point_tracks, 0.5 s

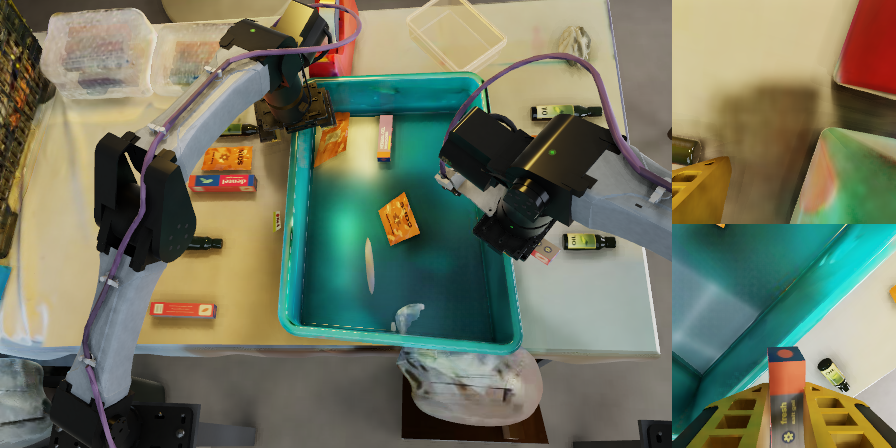R 223 5 742, 16 21 97, 64 -77 6, 15. L -58 -156 959, 13 24 96, 97 -23 -7, 66. Camera 846, -12 -35 -93
0: (527.8, 205.7, 0.626)
1: (504.1, 238.9, 0.741)
2: (521.5, 217.4, 0.743)
10: (284.9, 95.2, 0.843)
11: (325.9, 121.9, 0.956)
12: (275.0, 134.5, 0.962)

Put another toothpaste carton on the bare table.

0: (606.2, 243.2, 0.601)
1: (555.9, 279.5, 0.712)
2: (561.0, 254.6, 0.721)
10: (295.5, 97.6, 0.841)
11: (335.4, 121.3, 0.956)
12: (278.7, 137.5, 0.959)
